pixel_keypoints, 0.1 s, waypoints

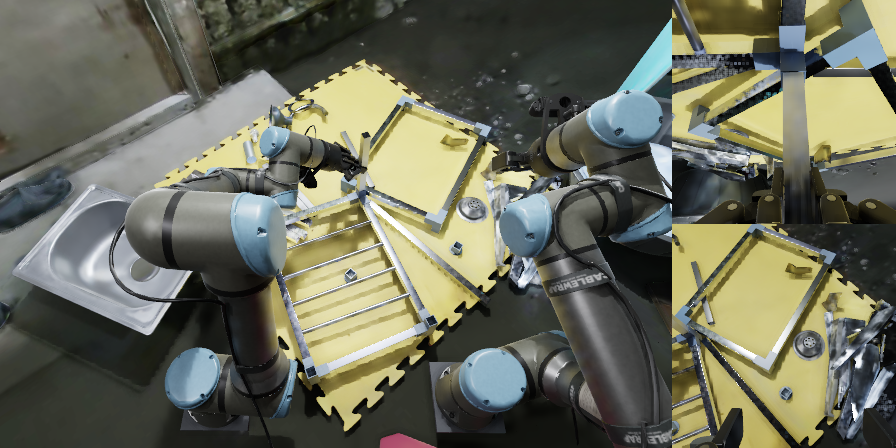R 379 -112 815, 2 6 100, 100 1 -2, 88. L 72 -165 1141, 71 10 70, -38 -79 49, 21. Camera 1072, -1 -53 -85

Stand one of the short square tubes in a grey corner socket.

L494405507523413502525422511
